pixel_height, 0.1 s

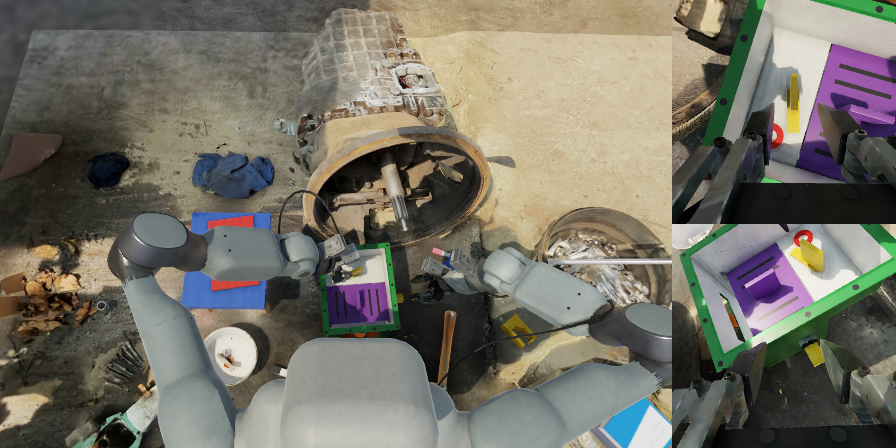R 183 1373 369, -63 77 6, 33 20 92, 47. L 23 1387 432, 40 90 18, 38 1 -93, 37. Camera 1583, -1 93 38, 100 1 0

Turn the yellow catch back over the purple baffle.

R411290196503494500501 L348269196500500500501
